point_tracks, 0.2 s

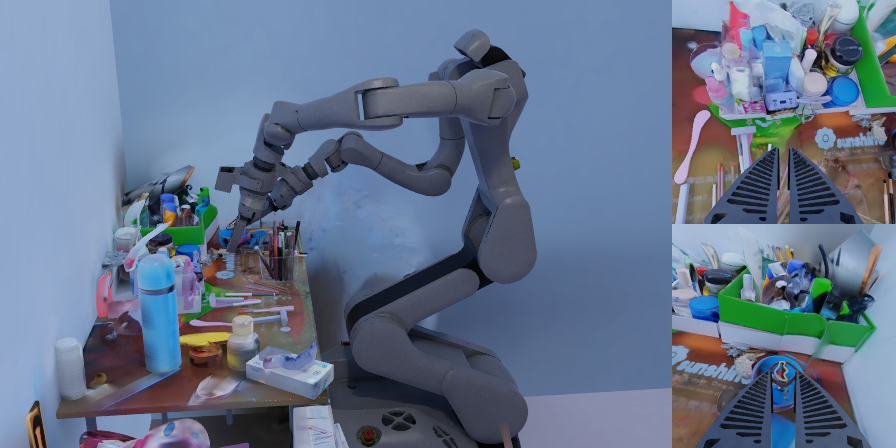R -280 -12 2234, -81 57 12, -23 -50 83, 29. L -266 56 1897, -37 82 43, -4 -48 88, 12. Camera 838, 0 -94 -34
0: (274.8, 196.9, 2.219)
1: (243.9, 224.0, 2.213)
2: (241.8, 215.9, 2.254)
10: (246.8, 206.9, 1.845)
11: (232.4, 242.9, 1.911)
12: (231.4, 249.2, 1.883)

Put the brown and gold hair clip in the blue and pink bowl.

0: (271.2, 201.0, 2.220)
1: (241.6, 228.9, 2.219)
2: (239.8, 222.0, 2.255)
10: (246.9, 220.7, 1.859)
11: (233.9, 257.8, 1.920)
12: (232.7, 263.8, 1.890)
